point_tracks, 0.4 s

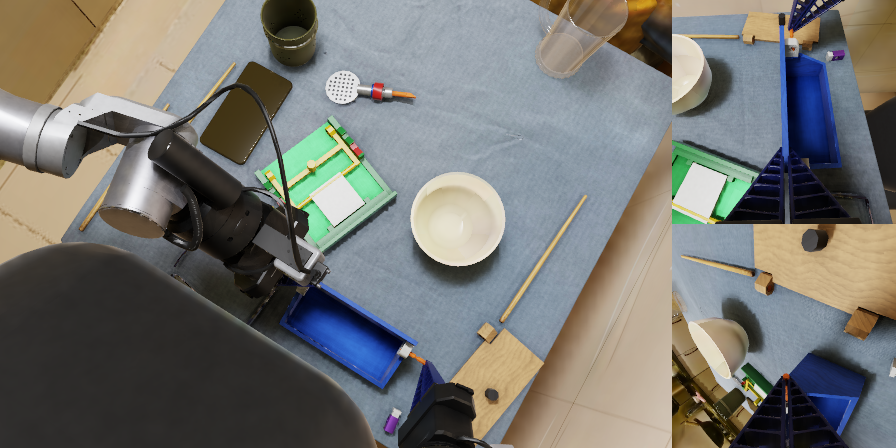R 125 194 797, 14 -48 87, -42 76 49, 4. L -30 76 799, 59 48 64, -53 84 -14, 6. Camera 904, 0 -17 -99
0: (428.1, 439.7, 0.694)
1: (433.5, 362.8, 0.791)
2: (424.5, 374.4, 0.803)
10: (252.7, 238.8, 0.722)
11: (308.6, 288.6, 0.797)
12: (318.8, 272.1, 0.801)

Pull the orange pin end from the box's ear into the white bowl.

0: (436.7, 444.6, 0.692)
1: (441.6, 368.4, 0.791)
2: (434.0, 377.9, 0.801)
10: (251.8, 238.5, 0.722)
11: (308.9, 286.3, 0.798)
12: (316.8, 273.6, 0.801)
